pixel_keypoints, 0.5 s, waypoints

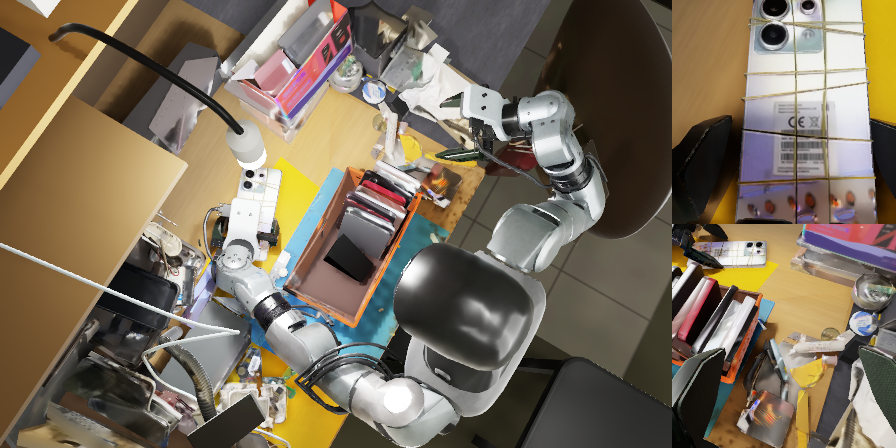R 176 -153 1008, -81 5 59, 13 -96 26, 82. L -159 -10 1161, 6 -53 85, 99 17 3, 82. Camera 1142, 0 -20 -98

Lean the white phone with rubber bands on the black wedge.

L403550504444502501391490507
